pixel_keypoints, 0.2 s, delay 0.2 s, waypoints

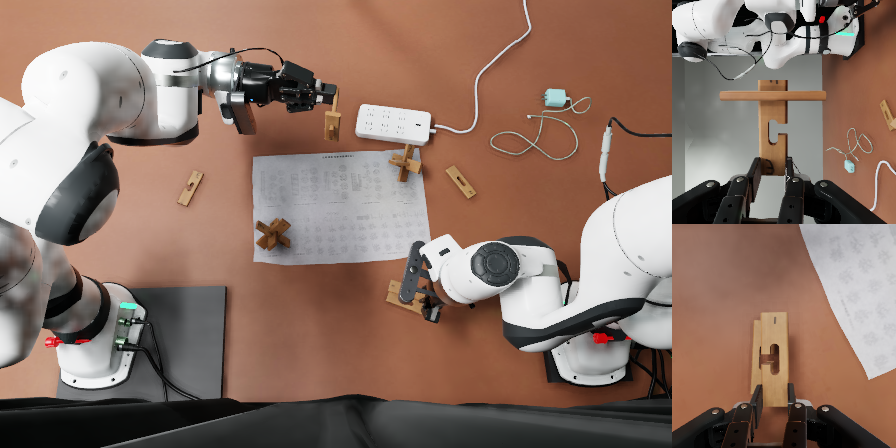R 198 156 1055, -13 28 95, 28 -91 31, 27. L -12 -249 924, 99 15 -4, -1 32 95, 27. Camera 1102, 1 -33 -94

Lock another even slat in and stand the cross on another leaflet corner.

R607555463586579470588566463 L433294500494311486494302514
